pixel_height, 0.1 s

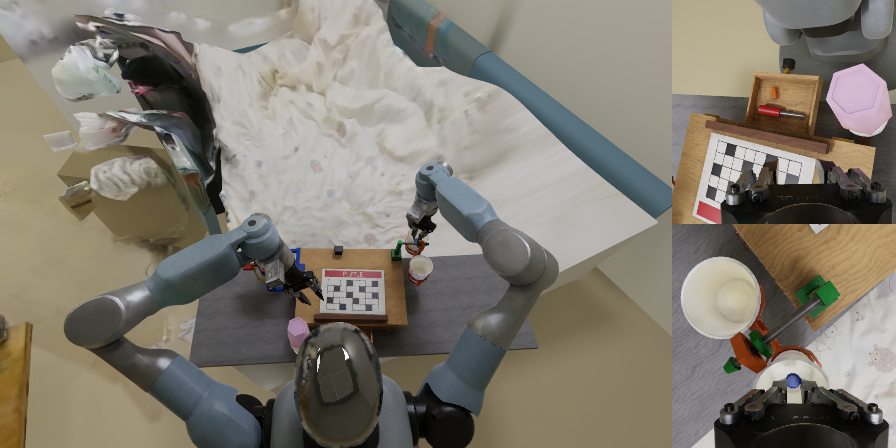R 251 1081 661, 1 100 0, -78 0 63, 15. L -75 1006 414, 40 90 -16, -91 37 -19, 40. Camera 1296, -1 83 56, 100 2 0

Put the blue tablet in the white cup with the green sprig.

R416241206500500500493 L316301290500500500501
